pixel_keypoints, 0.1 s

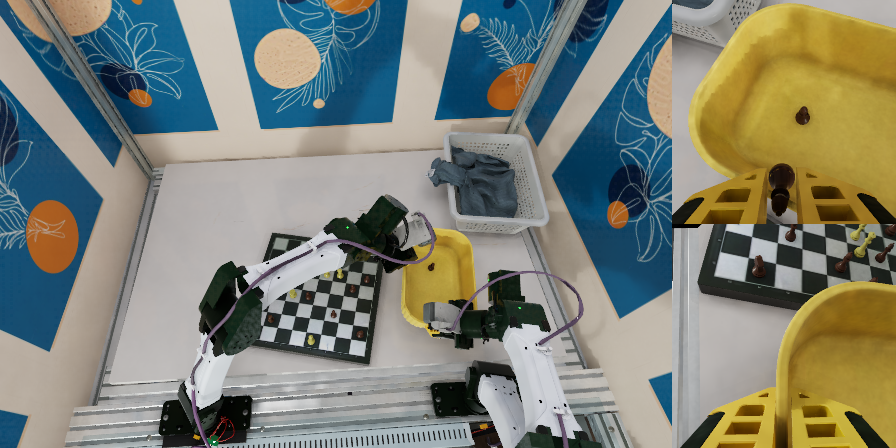R 214 226 866, -70 19 69, 9 -93 34, 5. L 173 63 902, 66 17 73, 29 84 -46, 11. Camera 954, -2 -55 -83

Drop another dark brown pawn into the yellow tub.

R645649500594656501594643499 L559532506592544502589533496
